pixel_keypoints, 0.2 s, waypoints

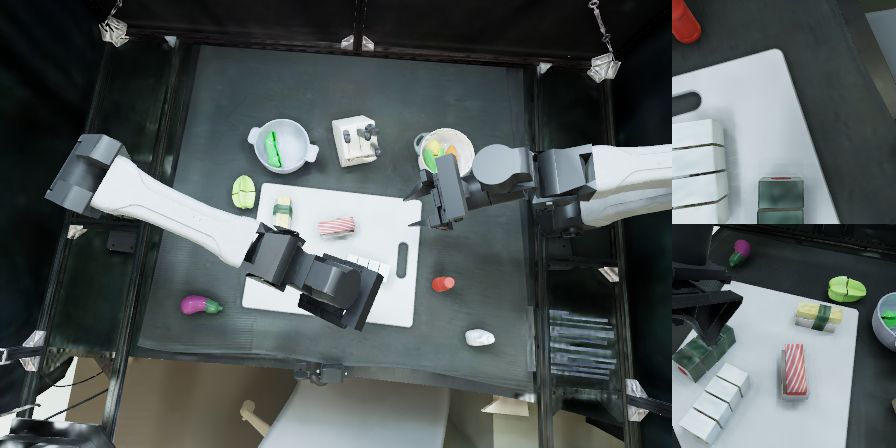R 142 -23 710, -84 22 50, -16 -97 16, 46. L -8 128 739, 47 40 79, -41 89 -20, 57. Camera 827, 1 -21 -98

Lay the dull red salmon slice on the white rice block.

R641457500579506500572459499 L429548429466610428483555427
